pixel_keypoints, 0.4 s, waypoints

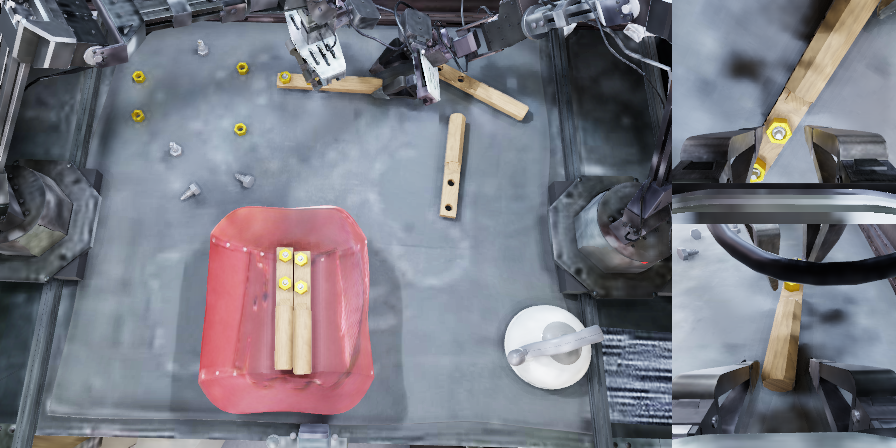R 73 -258 930, -85 22 48, -7 -95 32, 40. L -43 -261 919, 1 31 95, 44 85 -28, 32. Camera 831, 0 -30 -95

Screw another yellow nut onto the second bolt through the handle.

R603250500542307501539268499 L473215498492284505461275493
